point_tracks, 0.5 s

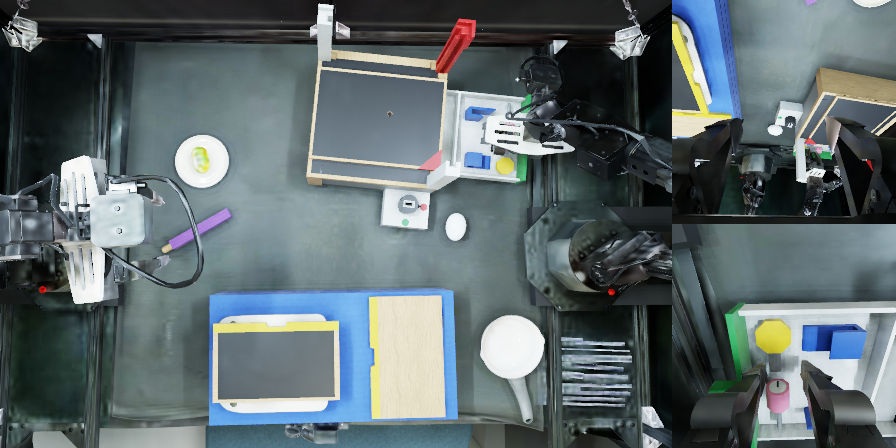R 316 -143 827, -3 -3 100, -99 -11 -3, 31. L -222 8 552, 47 1 88, -12 -99 8, 64. Camera 848, 2 -8 -100
0: (534.4, 137.4, 0.708)
1: (517.0, 149.9, 0.828)
2: (490.4, 146.6, 0.827)
10: (62.0, 230.4, 0.446)
11: (156.2, 197.2, 0.555)
12: (162.4, 263.7, 0.549)

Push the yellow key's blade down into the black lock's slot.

0: (534.4, 139.4, 0.713)
1: (517.4, 152.3, 0.834)
2: (491.4, 149.1, 0.833)
10: (62.0, 230.3, 0.446)
11: (156.3, 197.2, 0.555)
12: (162.3, 263.6, 0.549)
